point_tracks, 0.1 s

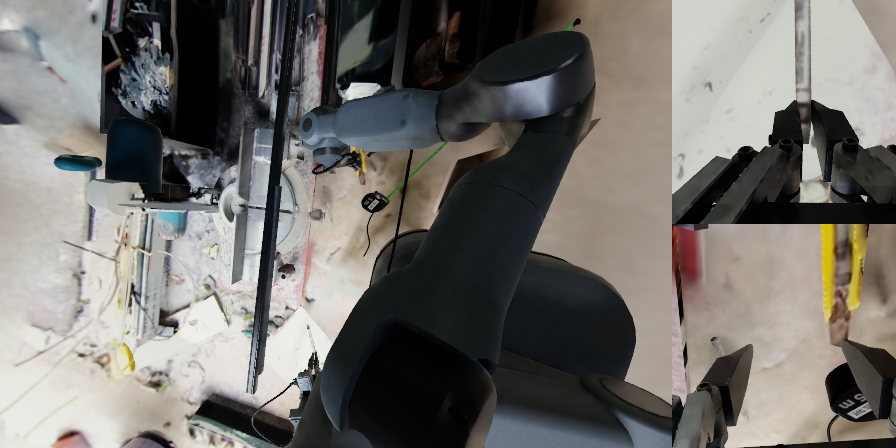R 27 -159 872, 17 9 98, 98 -9 -16, 61. L -74 449 1009, 3 -57 82, 95 -23 -19, 9. Camera 954, -17 9 -98
0: (338.6, 158.3, 0.754)
1: (331.8, 172.5, 0.878)
2: (358.6, 169.2, 0.865)
10: (311.2, 390.0, 0.911)
11: (318.6, 353.4, 1.007)
12: (310.7, 354.6, 1.012)

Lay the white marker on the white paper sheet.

0: (347.6, 133.8, 0.760)
1: (340.4, 151.4, 0.885)
2: (367.3, 146.5, 0.870)
10: (311.2, 389.5, 0.914)
11: (320.8, 352.8, 1.009)
12: (307.8, 355.0, 1.017)
